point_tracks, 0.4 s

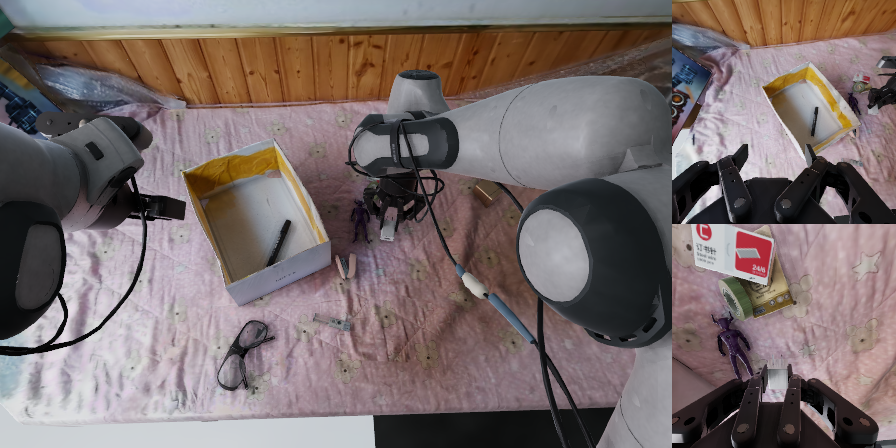R 122 1 913, -5 72 69, 98 15 -9, 30. L -284 -19 608, 3 8 100, 100 8 -4, 84. Camera 845, 0 -48 -88
0: (397.2, 183.2, 0.830)
1: (378.3, 223.0, 0.915)
2: (400.0, 226.3, 0.911)
10: (102.2, 200.6, 0.489)
11: (183.9, 214.1, 0.606)
12: (117.7, 208.7, 0.611)

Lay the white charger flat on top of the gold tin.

0: (421.7, 167.6, 0.815)
1: (406.4, 210.6, 0.898)
2: (415.5, 211.9, 0.896)
10: (155.7, 187.2, 0.530)
11: (223.4, 205.8, 0.646)
12: (161.6, 198.5, 0.653)
